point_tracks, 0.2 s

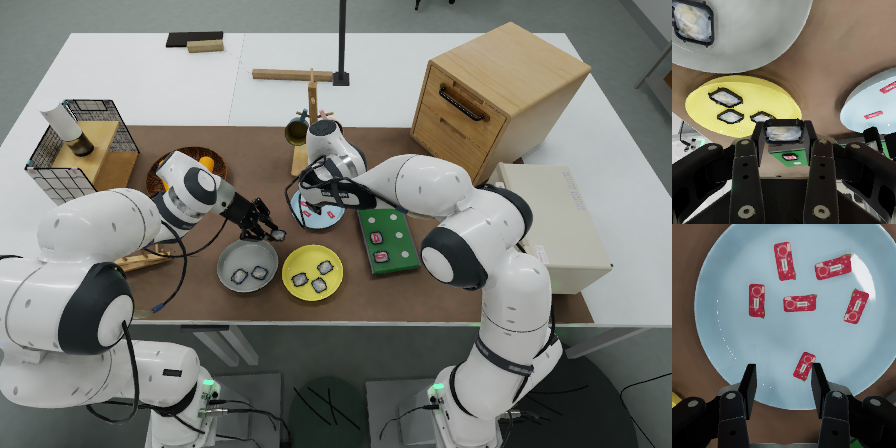R -42 -55 1191, -3 54 84, 60 -66 45, 46. L -187 25 1076, 63 50 60, 15 -83 54, 37. Camera 1037, 2 -53 -85
0: (323.2, 183.5, 1.090)
1: (316.6, 213.6, 1.176)
2: (329.3, 200.6, 1.206)
10: (240.0, 211.2, 1.004)
11: (274.5, 224.5, 1.091)
12: (269.7, 240.9, 1.060)

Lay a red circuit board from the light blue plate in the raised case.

0: (321.8, 183.7, 1.097)
1: (316.0, 213.3, 1.184)
2: (328.7, 200.4, 1.212)
10: (239.7, 216.1, 0.989)
11: (273.1, 230.8, 1.073)
12: (272.5, 236.8, 1.062)
